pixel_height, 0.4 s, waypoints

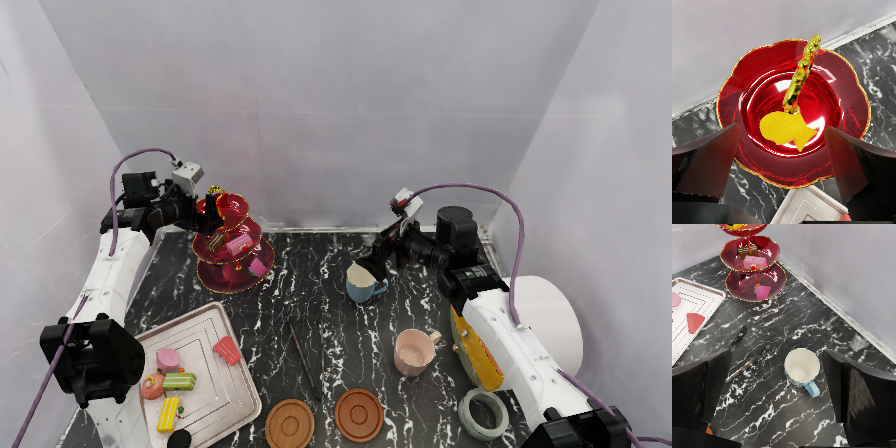R 80 546 475, -77 22 60, 61 1 79, 94. L -335 598 623, 40 47 79, 90 -2 -44, 86. Camera 857, 0 71 70, 100 0 0

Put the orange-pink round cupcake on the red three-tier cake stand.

R373245311500500500501 L199211289502497501500
